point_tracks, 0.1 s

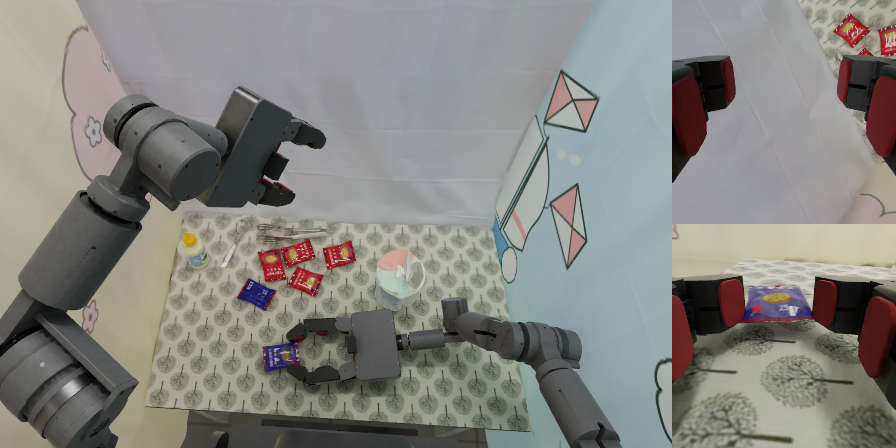R -120 353 1202, -98 13 12, -6 -88 47, 49. L -74 -117 898, 31 -2 95, -54 82 19, 106. Camera 1261, 0 -49 -87
0: (335.2, 349.8, 1.188)
1: (291.8, 367.4, 1.186)
2: (291.3, 341.3, 1.218)
10: (273.2, 159.2, 0.784)
11: (283.6, 192.2, 0.910)
12: (316.2, 139.7, 0.886)

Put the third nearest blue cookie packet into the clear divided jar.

0: (335.2, 347.4, 1.176)
1: (292.3, 363.8, 1.184)
2: (290.9, 341.0, 1.203)
10: (274.9, 159.6, 0.782)
11: (285.4, 192.7, 0.908)
12: (318.1, 140.0, 0.884)
